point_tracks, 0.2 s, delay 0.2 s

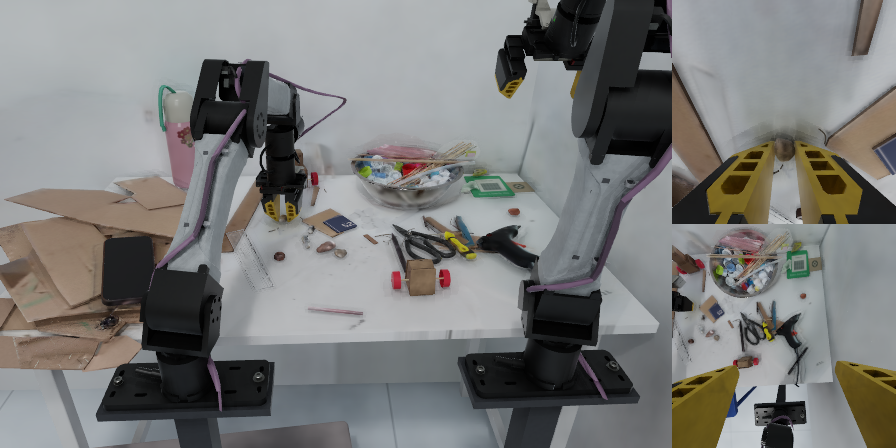R 309 -200 759, -2 54 84, 100 0 2, 94. L -110 -17 1063, 0 88 48, 99 6 -11, 19. Camera 509, 0 -88 -48
0: (576.3, 19.2, 0.658)
1: (505.0, 90.0, 0.758)
2: (580.8, 90.2, 0.760)
10: (280.6, 162.1, 1.005)
11: (292.7, 216.3, 1.061)
12: (274.5, 215.2, 1.065)

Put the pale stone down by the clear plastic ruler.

10: (276.0, 144.3, 0.950)
11: (286.0, 202.6, 1.005)
12: (272.7, 201.4, 1.010)
